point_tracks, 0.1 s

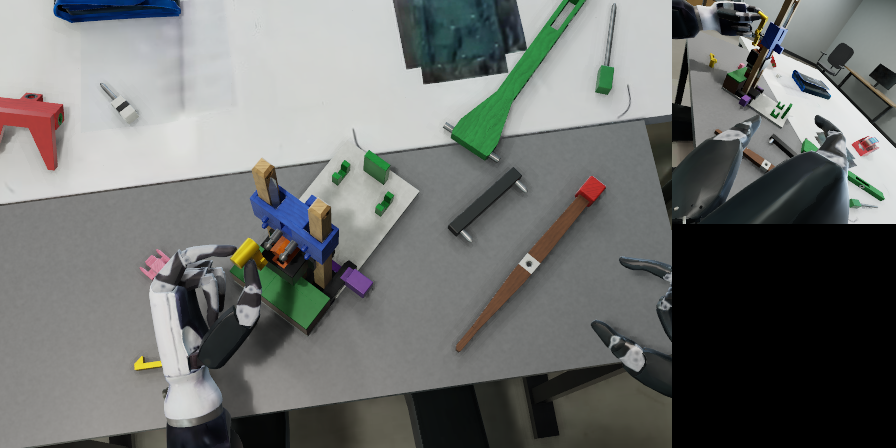R 258 69 855, -89 -37 27, 30 -92 -27, 56, tips 21 83 175, 23 157 190, 2 93 123, -16 98 125, -34 101 121. L -85 28 830, 67 -69 -28, -74 -65 -19, 12, tips 10 95 168, 13 130 178, 20 94 118, 37 92 111, 53 94 119. Camera 1018, 0 -27 -96
0: (745.8, 351.6, 0.823)
1: (599.4, 335.5, 0.865)
2: (630.6, 261.6, 0.845)
3: (0.021, 0.083, 0.175)
4: (0.023, 0.157, 0.190)
5: (0.002, 0.093, 0.123)
6: (-0.016, 0.098, 0.125)
7: (-0.034, 0.101, 0.121)
10: (158.3, 342.5, 0.863)
11: (227.3, 244.0, 0.827)
12: (254.3, 266.8, 0.833)
13: (0.010, 0.095, 0.168)
14: (0.013, 0.130, 0.178)
15: (0.020, 0.094, 0.118)
16: (0.037, 0.092, 0.111)
17: (0.053, 0.094, 0.119)

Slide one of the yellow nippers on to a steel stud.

0: (745.7, 351.7, 0.823)
1: (599.1, 336.3, 0.866)
2: (630.9, 261.0, 0.845)
3: (0.020, 0.083, 0.175)
4: (0.023, 0.156, 0.191)
10: (159.7, 340.0, 0.862)
11: (233.2, 245.3, 0.827)
12: (250.2, 259.5, 0.830)
